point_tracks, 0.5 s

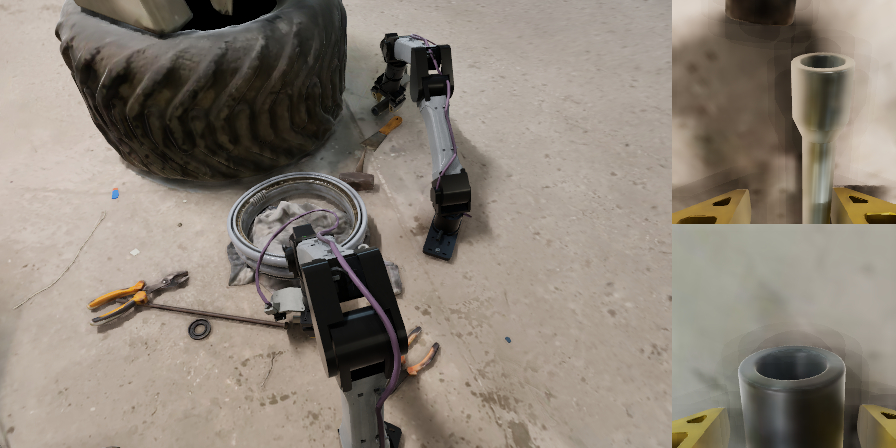R 170 -413 1379, -8 42 90, 72 65 -24, 52. L -35 209 854, 2 68 73, -1 -73 68, 32. Camera 799, 0 -65 -76
0: (392.7, 77.7, 1.270)
1: (377.6, 97.8, 1.387)
2: (393.4, 109.9, 1.370)
10: (316.8, 290.9, 0.766)
11: (319.9, 311.4, 0.872)
12: (319.5, 333.5, 0.837)

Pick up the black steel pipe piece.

0: (392.1, 79.7, 1.278)
1: (381.6, 102.8, 1.390)
2: (388.2, 107.9, 1.383)
10: (316.2, 290.5, 0.771)
11: (318.7, 309.6, 0.879)
12: (318.3, 331.8, 0.844)
